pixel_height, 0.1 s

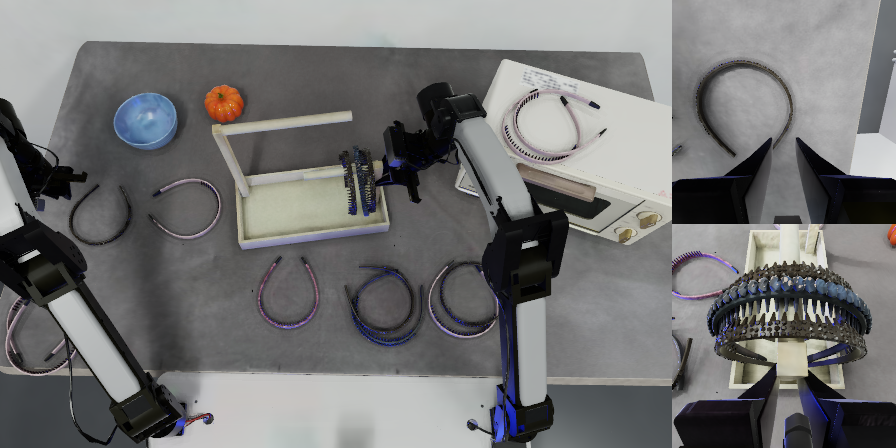R 77 834 433, -64 76 -9, -13 1 99, 15. L -550 856 412, -2 100 -3, -100 -2 7, 22. Camera 929, -1 93 38, 100 1 0

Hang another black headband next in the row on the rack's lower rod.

R378179095500500500485 L062197071498499500501
